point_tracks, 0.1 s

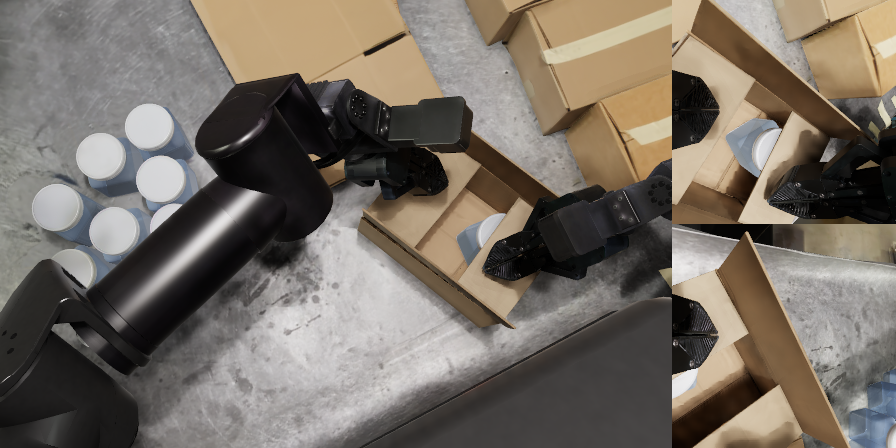R 201 51 830, -53 35 77, -38 -91 16, 0. L 125 -54 846, 57 22 79, -14 98 -17, 0. Camera 957, 0 -17 -98
0: (575.2, 231.9, 0.738)
1: (500.9, 272.5, 0.829)
2: (494.3, 257.6, 0.832)
10: (386.4, 152.3, 0.751)
11: (433.8, 188.8, 0.844)
12: (435.6, 173.6, 0.847)

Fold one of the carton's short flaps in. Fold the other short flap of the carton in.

0: (571.6, 230.8, 0.743)
1: (498.2, 271.4, 0.834)
2: (491.5, 256.7, 0.837)
10: (388.9, 156.3, 0.757)
11: (435.8, 192.5, 0.850)
12: (437.6, 177.4, 0.854)
